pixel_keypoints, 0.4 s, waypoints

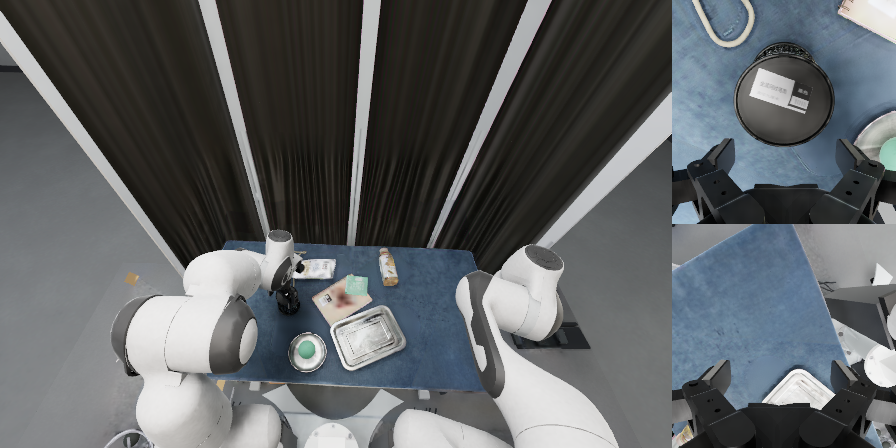R 404 271 829, -1 63 78, -47 68 -56, 85. L -206 282 1090, -12 75 65, 84 42 -34, 85. Camera 1133, 1 -64 -77

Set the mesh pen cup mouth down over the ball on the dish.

R660616500 L447587530457626530437607525
